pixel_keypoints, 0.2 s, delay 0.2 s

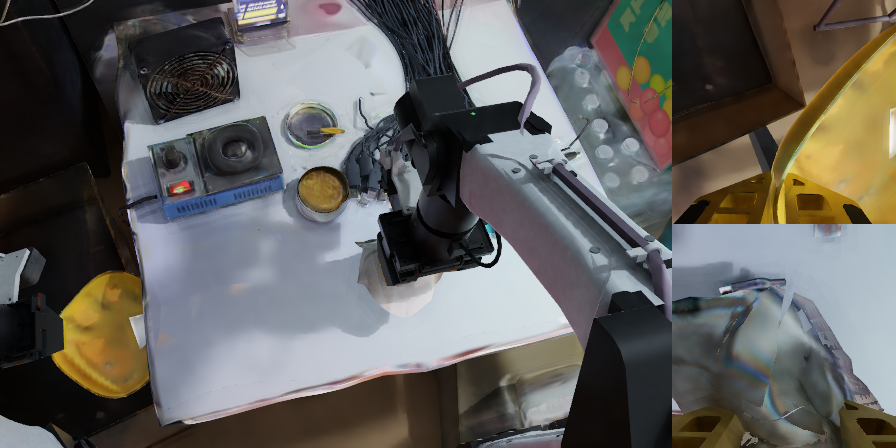R 92 47 686, -7 45 89, 96 -20 18, 38. L -342 142 747, 29 30 91, 94 -27 -21, 3. Camera 711, 7 -42 -91

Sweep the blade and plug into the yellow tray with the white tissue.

R663499522612584517655566516 L142652500226672501213677499
